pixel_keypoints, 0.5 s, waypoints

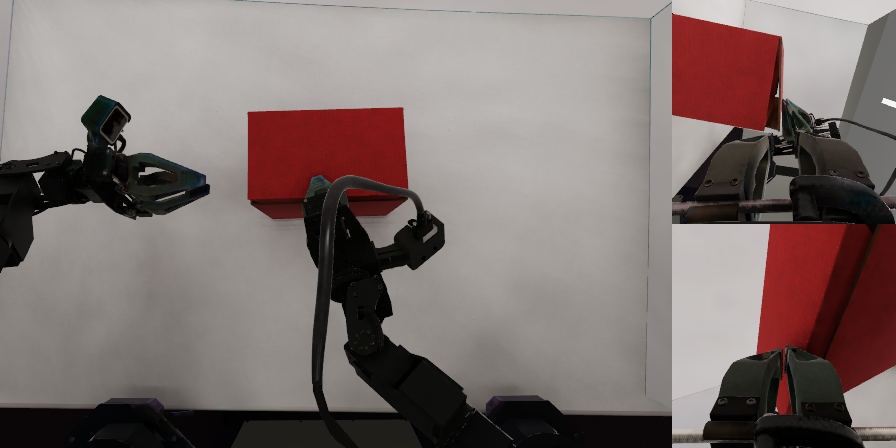R -18 -41 593, -24 -77 59, 18 57 80, 0. L -167 -47 600, 100 -1 2, 2 -25 -97, 20. Camera 854, 1 -7 -100

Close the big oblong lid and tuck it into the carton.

R511574504484444505487460505 L227441474322430461336451485
